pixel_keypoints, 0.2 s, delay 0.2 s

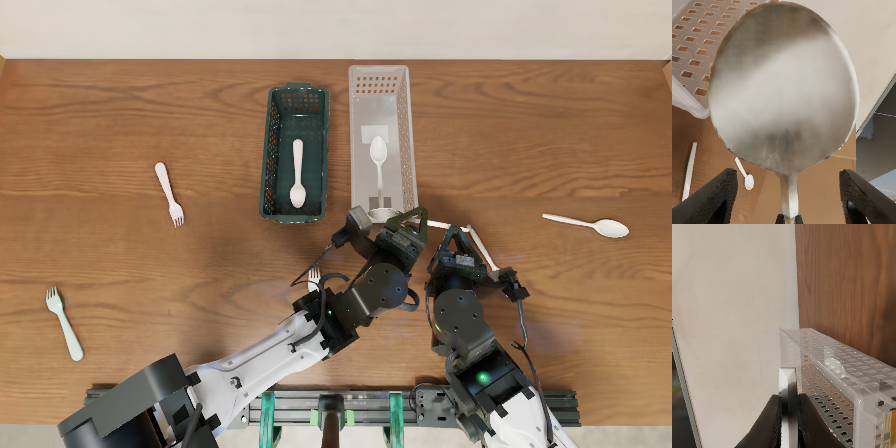R 194 15 598, 18 -84 51, -6 51 86, 10. L 133 -2 605, 57 -68 46, 8 -51 -85, 56. Camera 750, 0 -27 -96

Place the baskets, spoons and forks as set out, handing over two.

R616617500619509507615518493 L543577500582492540579502461
